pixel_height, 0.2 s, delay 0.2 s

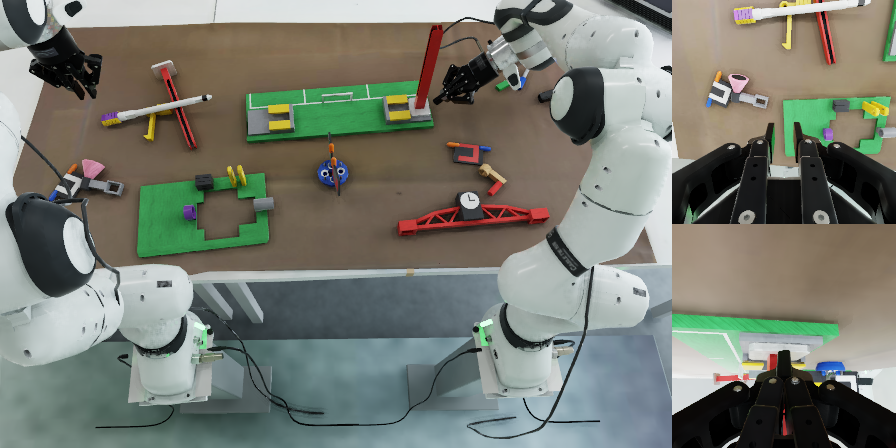R 271 1041 850, -75 63 -21, 27 0 -96, 0. L -515 770 653, 0 100 0, 100 0 9, 21. Camera 1089, -1 91 42, 100 1 0

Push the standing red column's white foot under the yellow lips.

R438101049500501498501 L086092320500500500501
